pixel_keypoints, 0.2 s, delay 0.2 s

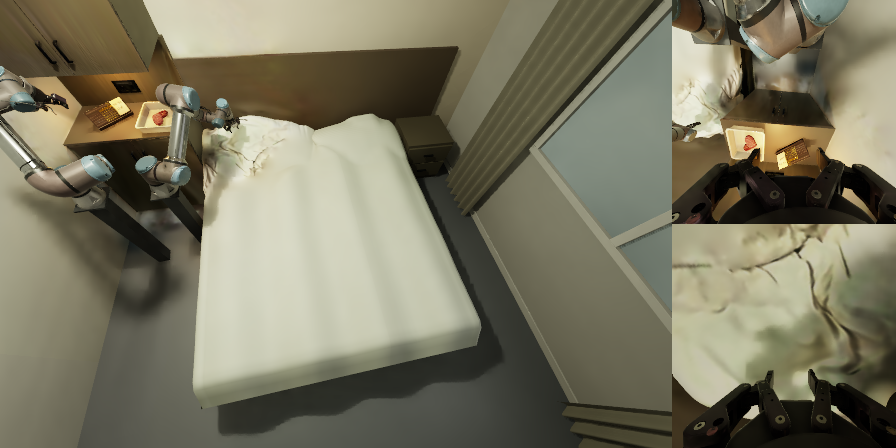R -825 -765 2121, -11 23 97, -77 59 -23, 58. L -1433 -596 1350, -16 5 99, -96 21 -17, 87. Camera 1695, 5 -51 -86

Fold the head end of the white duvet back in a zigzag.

R395347504403356504395363504
